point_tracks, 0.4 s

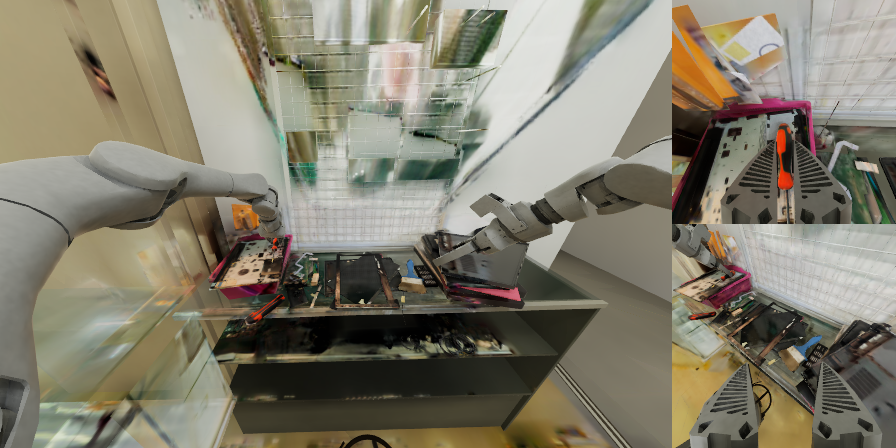R 352 97 594, -38 50 78, 79 -26 55, 119. L -280 81 878, -18 47 86, 98 7 16, 26. Base. Camera 572, -2 -91 -41
0: (485.3, 238.1, 0.500)
1: (436.3, 262.9, 0.556)
2: (456.9, 247.5, 0.632)
10: (273.2, 230.0, 0.774)
11: (281.2, 241.7, 0.882)
12: (270.9, 241.1, 0.874)
base: (0.000, 0.000, 0.000)

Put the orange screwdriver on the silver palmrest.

0: (485.2, 238.0, 0.500)
1: (436.3, 262.9, 0.556)
2: (456.8, 247.4, 0.632)
10: (273.7, 230.6, 0.776)
11: (283.8, 242.2, 0.885)
12: (269.1, 241.3, 0.874)
